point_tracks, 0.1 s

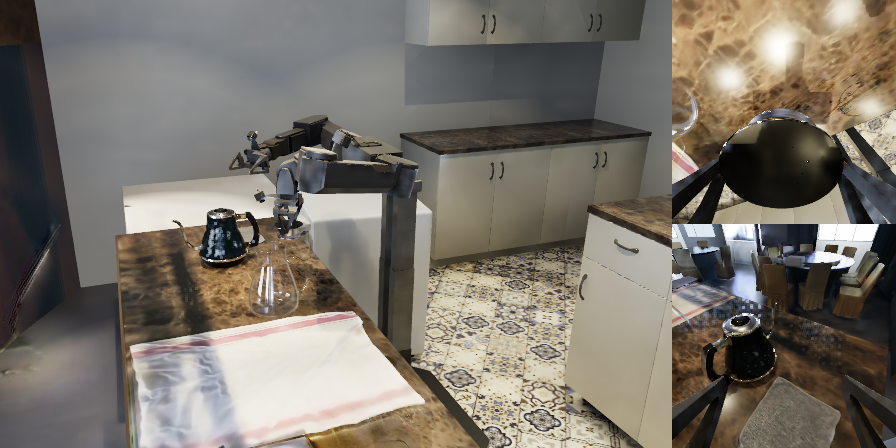R -337 -196 2158, -56 52 -65, -81 -20 55, 99. L -145 3 1868, 0 95 32, 16 -32 94, 89. Base. Camera 811, 0 -94 -34
0: (263.2, 154.5, 2.236)
1: (254.0, 171.8, 2.126)
2: (229.8, 166.9, 2.191)
10: (288.2, 187.6, 1.829)
11: (293.0, 219.6, 1.919)
12: (284.9, 230.8, 1.817)
base: (0.000, 0.000, 0.000)

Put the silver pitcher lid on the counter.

0: (263.2, 154.5, 2.236)
1: (254.0, 171.8, 2.126)
2: (229.9, 166.9, 2.191)
10: (288.7, 188.2, 1.847)
11: (291.7, 222.0, 1.917)
12: (285.9, 228.8, 1.853)
base: (0.000, 0.000, 0.001)
